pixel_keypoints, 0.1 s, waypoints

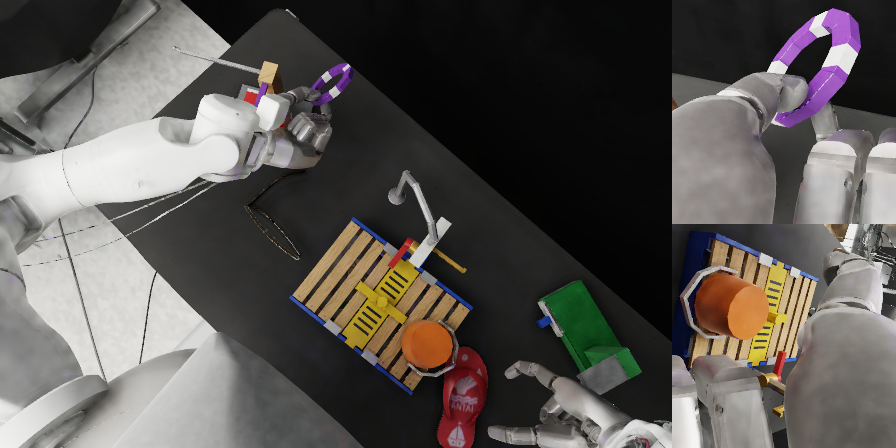R 246 269 716, -70 35 63, -46 46 -76, 94, tips -57 -47 198, -57 -158 195, -19 -80 96, 0 -82 92, 20 -87 81. L -25 -208 834, 55 -78 29, 56 61 56, 8, tips -38 92 190, -37 106 191, -17 78 100, 1 80 93, 21 83 84. Camera 998, 0 -21 -98

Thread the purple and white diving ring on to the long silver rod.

R756765500679738502663829498 L440381496486308491479295495t500500500i500500500r500500500
